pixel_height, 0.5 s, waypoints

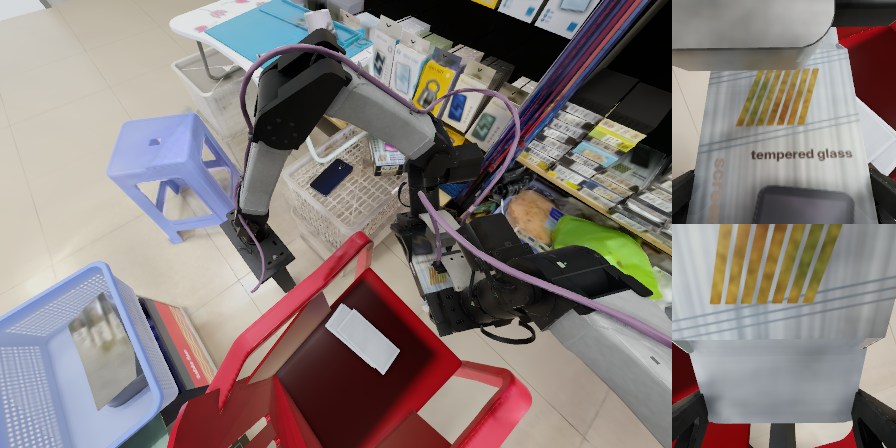R 221 487 71, 0 100 2, 98 0 21, 75. L 194 487 192, 15 68 -72, -98 0 -20, 81. Camera 1044, 0 88 47, 100 0 0

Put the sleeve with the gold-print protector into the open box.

R450302557499500499496 L428252557500500500496
